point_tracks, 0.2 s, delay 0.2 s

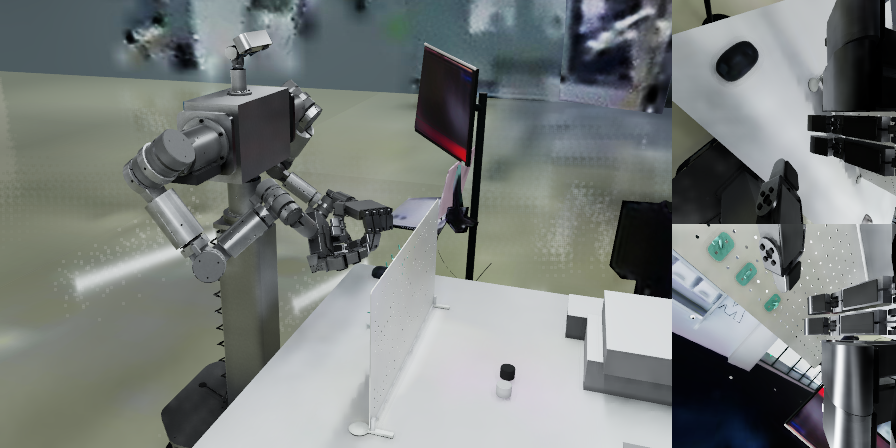R 81 70 1854, 98 -9 -18, -12 43 -89, 35, tips -108 -49 144, -115 -85 143, -93 -103 144, -51 -80 42, -35 -101 42. L 78 74 2256, -8 99 15, 93 13 -33, 42, tips -108 56 142, -117 98 141, -94 115 142, -46 83 42, -29 104 40. Camera 1015, 0 -94 -34
0: (323.0, 252.1, 1.875)
1: (365.5, 244.3, 1.879)
2: (363.9, 253.4, 1.829)
3: (-0.108, -0.049, 0.144)
4: (-0.115, -0.085, 0.143)
5: (-0.093, -0.103, 0.144)
6: (-0.051, -0.080, 0.042)
7: (-0.035, -0.101, 0.042)
10: (361.8, 211.1, 2.239)
11: (367.2, 247.0, 2.246)
12: (350.2, 244.5, 2.267)
13: (-0.108, 0.056, 0.142)
14: (-0.117, 0.098, 0.141)
15: (-0.094, 0.115, 0.142)
16: (-0.046, 0.083, 0.042)
17: (-0.029, 0.104, 0.040)

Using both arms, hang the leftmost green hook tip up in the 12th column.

0: (321.6, 252.7, 1.875)
1: (364.1, 245.0, 1.876)
2: (362.3, 253.9, 1.828)
7: (-0.035, -0.101, 0.041)
10: (361.8, 211.1, 2.239)
11: (367.0, 247.0, 2.246)
12: (350.5, 244.5, 2.266)
16: (-0.047, 0.084, 0.041)
